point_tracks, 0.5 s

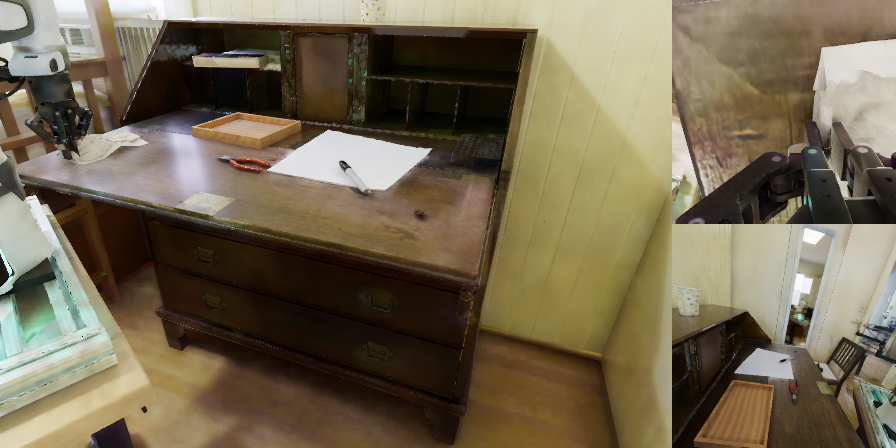R -580 -156 903, -2 88 47, 48 -40 78, 9. Camera 302, 1 -88 -47
0: (54.4, 96.1, 0.847)
1: (64.1, 154.3, 0.892)
2: (77.1, 150.8, 0.915)

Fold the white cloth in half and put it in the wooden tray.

0: (52.1, 95.5, 0.843)
1: (64.3, 153.6, 0.890)
2: (73.3, 151.1, 0.906)
